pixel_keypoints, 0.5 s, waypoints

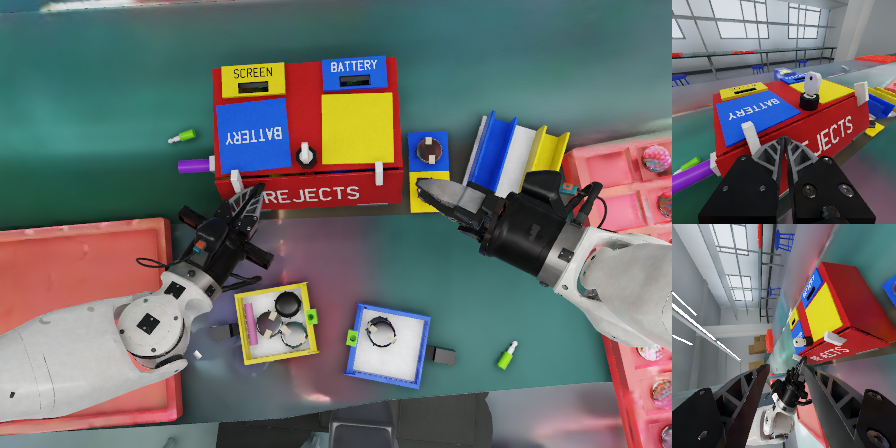R 107 -36 626, -82 -45 36, 27 25 93, 41. L -118 -48 779, 47 -75 46, 87 49 -9, 0. Camera 868, -5 -9 -99

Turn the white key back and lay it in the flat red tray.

R663498498566423520575465517 L375546499427458500416448499
